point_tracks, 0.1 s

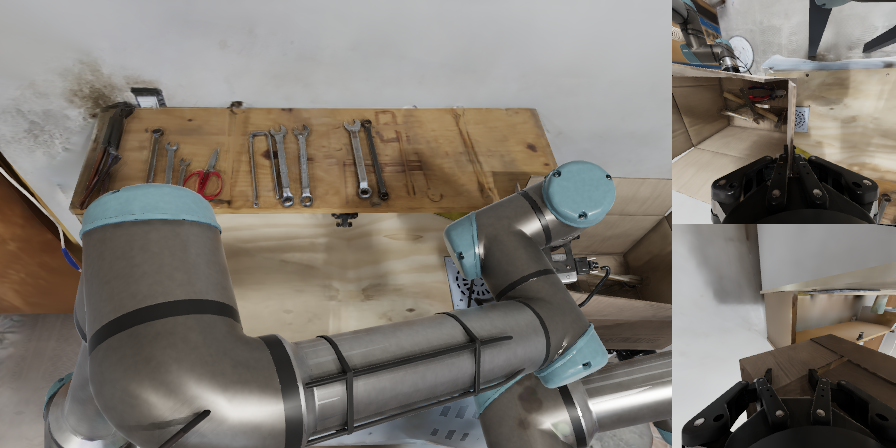R 595 167 1032, -43 -89 13, -88 38 -29, 62. L 339 35 829, 19 23 95, -98 12 17, 4. Camera 1068, 3 -55 -83
0: (634.2, 350.3, 1.016)
1: (619.2, 291.9, 1.044)
2: (592.6, 308.0, 1.020)
10: (543.3, 228.6, 0.715)
11: (520.8, 244.3, 0.831)
12: (534.8, 242.8, 0.827)

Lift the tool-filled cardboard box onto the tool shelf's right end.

0: (660.3, 332.0, 0.936)
1: (643.3, 269.3, 0.964)
2: (615.1, 286.2, 0.940)
10: (563.1, 185.9, 0.635)
11: (540.8, 208.8, 0.750)
12: (554.1, 206.8, 0.746)
